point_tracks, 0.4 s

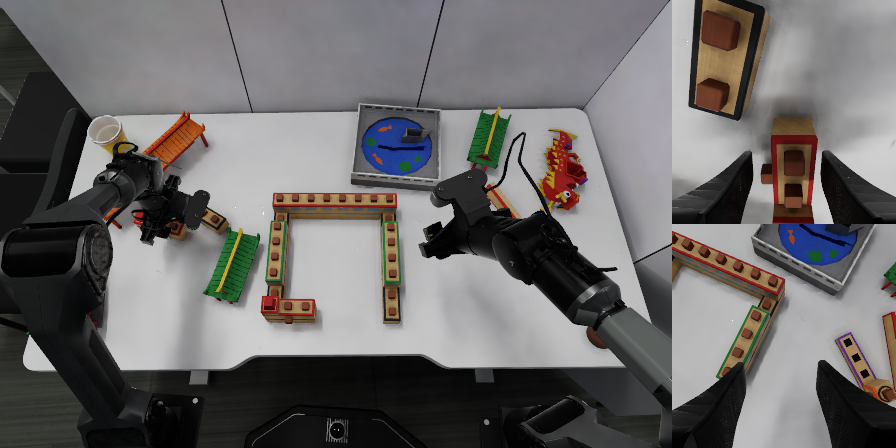R 177 5 710, -20 -8 98, 91 -38 16, 51. L -344 -1 907, -11 38 92, -24 89 -40, 51. Camera 852, -2 -42 -91
0: (483.9, 235.1, 0.593)
1: (425.2, 235.7, 0.704)
2: (463.4, 219.1, 0.715)
10: (155.2, 198.2, 0.797)
11: (164.2, 238.7, 0.893)
12: (177.4, 208.6, 0.921)

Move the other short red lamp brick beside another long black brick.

0: (483.7, 235.3, 0.593)
1: (424.9, 236.0, 0.704)
2: (463.3, 219.3, 0.715)
10: (157.6, 203.7, 0.810)
11: (166.2, 243.7, 0.905)
12: (179.2, 213.5, 0.934)
